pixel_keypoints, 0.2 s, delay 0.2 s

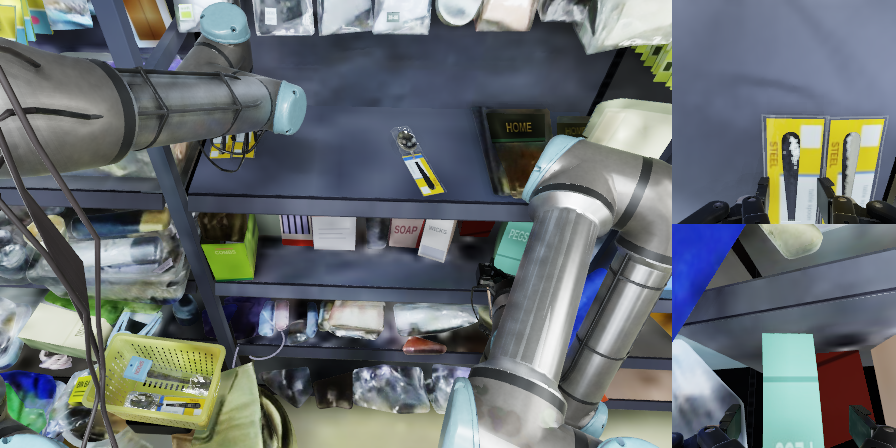R 395 96 1062, 31 -39 87, -94 -25 22, 87. L -198 -195 1032, -7 40 91, -100 -1 -7, 42. Camera 958, 0 -67 -75

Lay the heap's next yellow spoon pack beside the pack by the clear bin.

R676605500701575499650554501 L404316502404368503416368501
